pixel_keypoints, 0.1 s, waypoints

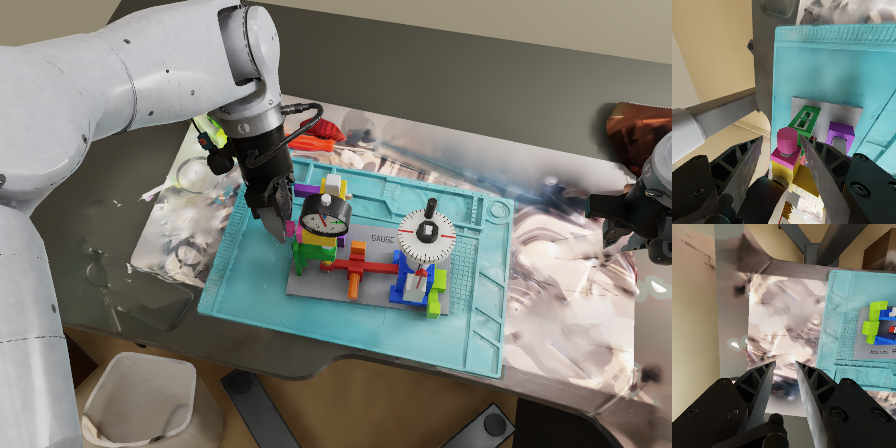R 367 28 691, 1 46 89, -99 -14 8, 22. L -65 5 730, 20 83 52, 11 -55 83, 43. Camera 790, 0 -48 -88

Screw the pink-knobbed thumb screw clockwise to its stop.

R829462500798536499761528500 L431387513455499484452511533
